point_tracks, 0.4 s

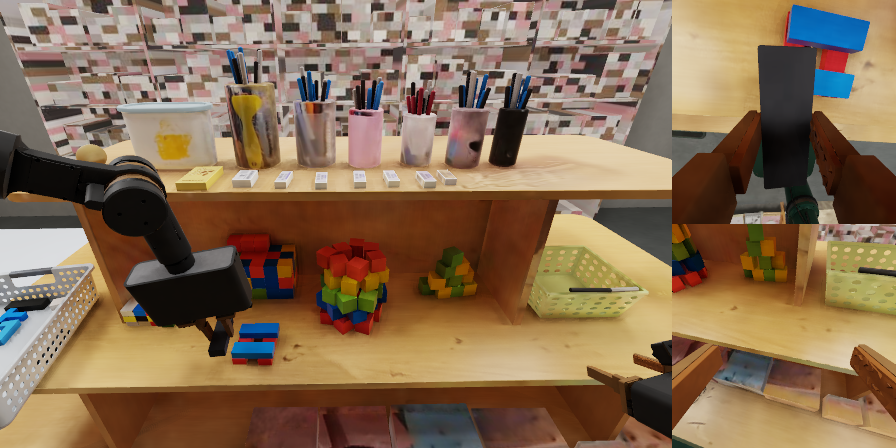R 384 193 430, -21 3 98, 97 -11 21, 72. L -188 173 516, 13 80 59, 98 -18 3, 24. Base. Camera 482, -1 -89 -45
0: (755.1, 418.2, 0.312)
1: (594.6, 375.4, 0.420)
2: (648.2, 361.0, 0.439)
10: (189.8, 279.3, 0.446)
11: (233.0, 328.6, 0.517)
12: (206.0, 333.9, 0.515)
base: (0.000, 0.000, 0.000)

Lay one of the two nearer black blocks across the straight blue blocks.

0: (755.3, 418.7, 0.312)
1: (594.8, 375.5, 0.420)
2: (648.5, 361.1, 0.439)
10: (238.8, 281.5, 0.479)
11: (272.3, 329.7, 0.547)
12: (250.3, 332.2, 0.549)
base: (0.000, 0.000, -0.002)
